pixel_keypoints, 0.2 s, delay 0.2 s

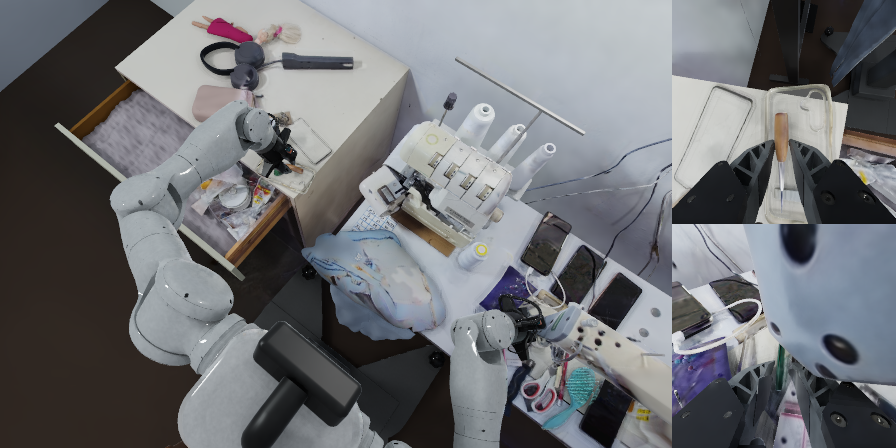R 477 247 1003, 74 10 67, 15 94 -30, 22. L -135 -170 1199, 33 30 89, -42 90 -14, 16. Camera 1044, 0 -31 -95

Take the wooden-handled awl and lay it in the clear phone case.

R669653501689642498692654504 L436386500451425500458404501
